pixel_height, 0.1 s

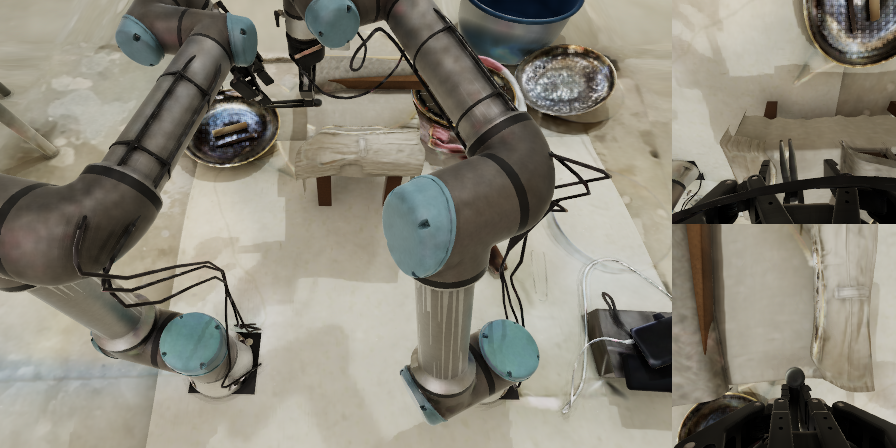R -67 642 707, -2 100 0, -4 0 -100, 16. L -161 623 709, 50 87 -1, 0 1 100, 61. Camera 986, -1 87 50, 100 1 0

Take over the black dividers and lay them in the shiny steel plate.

R300100337499495500484 L267091363500500500499
